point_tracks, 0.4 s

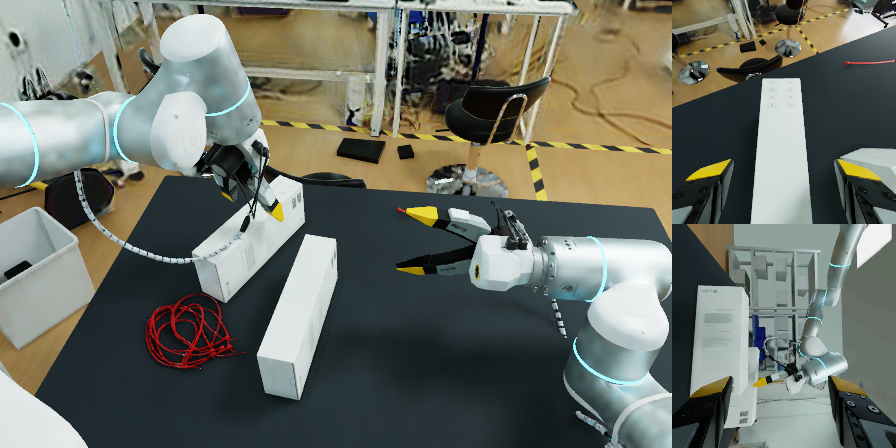R 111 27 839, -100 -5 0, 4 -75 -66, 109. L -160 -30 1035, 16 53 83, 85 35 -39, 109. Camera 792, 0 -74 -67
0: (477.3, 244.2, 0.840)
1: (399.4, 268.1, 0.882)
2: (409.2, 210.4, 0.797)
10: (237.5, 172.2, 0.936)
11: (282.6, 220.0, 1.010)
12: (232.1, 198.3, 1.061)

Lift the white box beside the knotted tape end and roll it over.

0: (477.2, 244.3, 0.839)
1: (399.3, 268.5, 0.882)
2: (409.2, 210.1, 0.796)
10: (238.8, 184.0, 0.955)
11: (283.0, 230.3, 1.029)
12: (233.1, 208.4, 1.080)
